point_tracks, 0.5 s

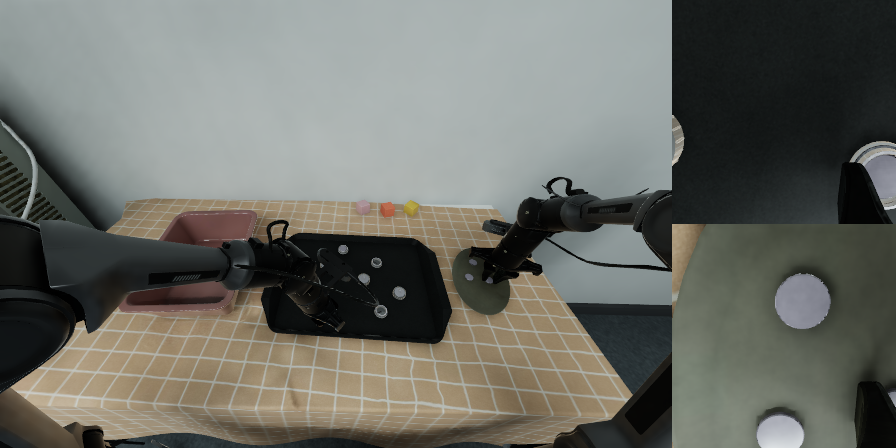R 391 132 618, 3 68 73, 92 26 -28, 18. L -29 189 532, 18 58 79, 71 48 -52, 30. Camera 534, 0 -73 -68
0: (514.5, 247.2, 0.530)
1: (482.3, 273.9, 0.624)
2: (499.0, 278.8, 0.613)
10: (307.7, 290.7, 0.437)
11: (330.9, 318.7, 0.519)
12: (315.1, 303.4, 0.545)

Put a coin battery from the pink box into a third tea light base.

0: (514.0, 242.5, 0.505)
1: (481.2, 270.2, 0.599)
2: (496.0, 274.0, 0.591)
10: (286.4, 270.0, 0.397)
11: (318.7, 298.1, 0.485)
12: (301.1, 283.7, 0.509)
